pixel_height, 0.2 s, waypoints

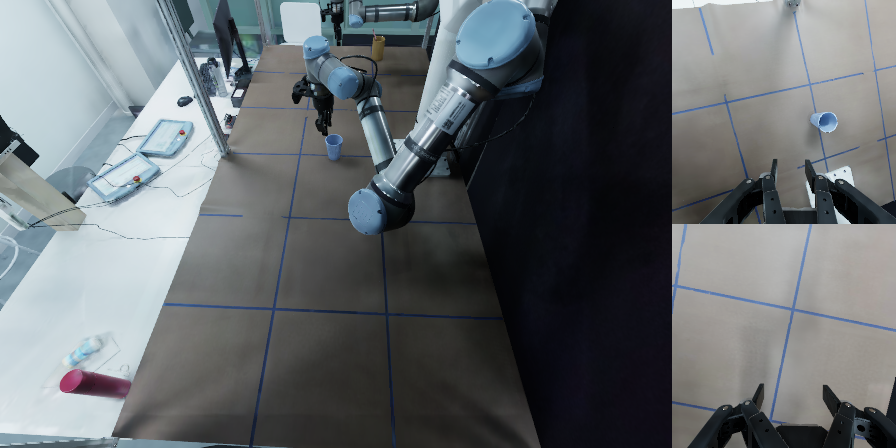R 6 826 1938, 2 100 3, -15 -2 99, 88. L -39 690 918, 6 99 14, 27 -15 95, 44. Camera 1013, 0 82 57, 100 1 0

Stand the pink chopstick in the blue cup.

L326126364500500500501
